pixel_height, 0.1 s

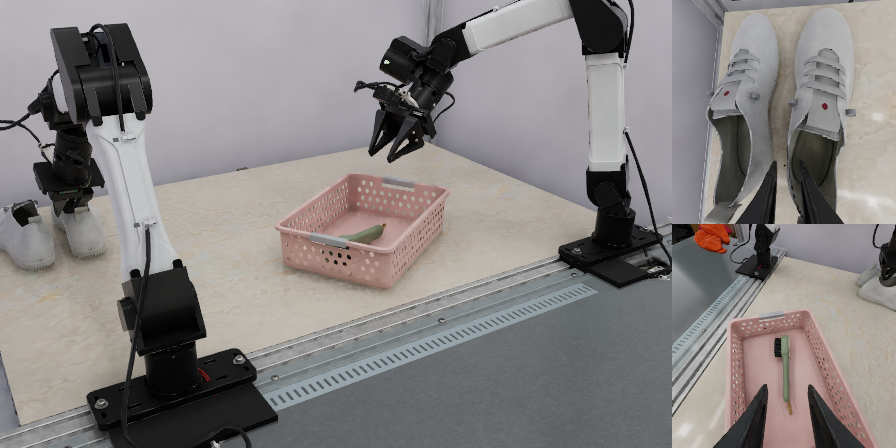R 81 380 1173, -56 60 -57, -76 -9 65, 39. L -479 474 1142, -36 88 32, 80 11 60, 21. Camera 555, 0 40 92, 100 0 0

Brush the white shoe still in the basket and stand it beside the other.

R383153175500500500501 L063178151503500502501
